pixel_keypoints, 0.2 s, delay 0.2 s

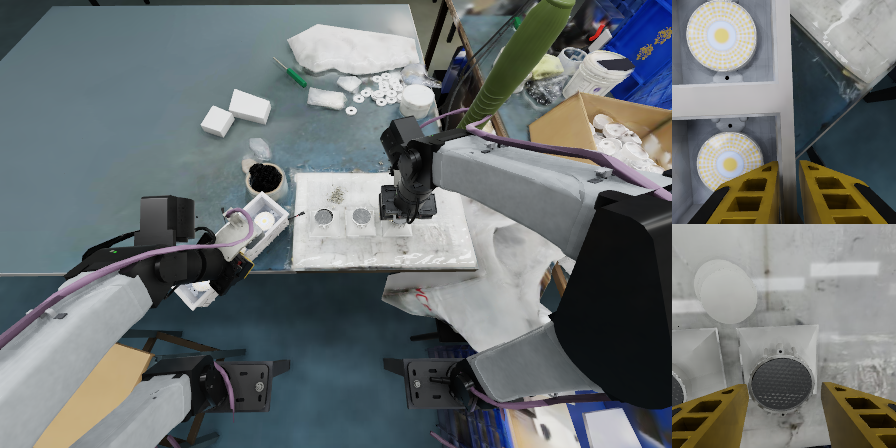R 148 -25 574, 8 27 96, 100 -4 -7, 48. L -194 77 530, 27 9 96, 75 60 -27, 12. Camera 556, 0 -44 -90

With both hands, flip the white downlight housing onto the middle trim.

R578435374533470397586471410 L363560499411558503404549497
